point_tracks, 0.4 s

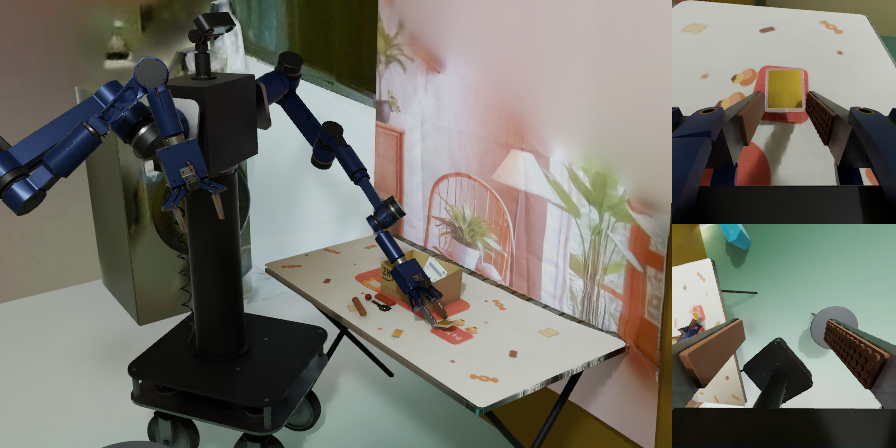R -279 4 1367, 27 93 24, -87 35 -36, 75. L 284 261 1801, 52 79 -31, -73 23 -64, 43. Camera 897, 0 -94 -34
0: (185.2, 171.8, 1.337)
1: (224.9, 217.9, 1.384)
2: (182.5, 233.7, 1.349)
10: (413.9, 282.2, 1.839)
11: (430.8, 321.3, 1.781)
12: (445.1, 314.0, 1.821)

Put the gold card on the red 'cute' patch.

0: (185.1, 171.8, 1.337)
1: (224.8, 217.9, 1.384)
2: (182.4, 233.7, 1.349)
10: (413.9, 282.4, 1.839)
11: (429.1, 322.2, 1.777)
12: (446.5, 313.5, 1.825)
